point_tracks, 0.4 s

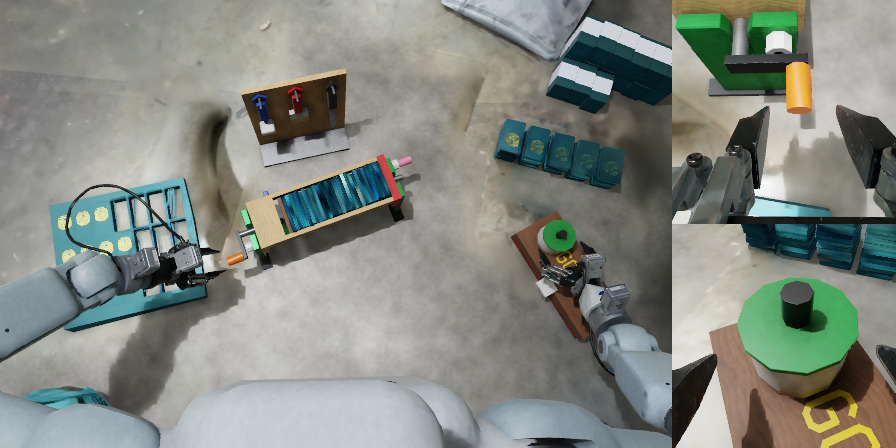R 529 51 1253, -14 -65 75, 99 -16 4, 101. L -261 85 1181, 60 -5 80, 35 91 -21, 44. Camera 1329, 0 -23 -97
0: (584.1, 282.7, 1.164)
1: (534.8, 249.5, 1.251)
2: (584.2, 241.4, 1.256)
10: (173.5, 268.3, 1.086)
11: (223.5, 275.4, 1.175)
12: (214.7, 248.7, 1.188)

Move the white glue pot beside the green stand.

0: (581.1, 277.3, 1.178)
1: (532.5, 244.8, 1.265)
2: (581.7, 236.9, 1.270)
10: (173.6, 268.1, 1.086)
11: (223.6, 275.4, 1.175)
12: (214.8, 248.5, 1.188)
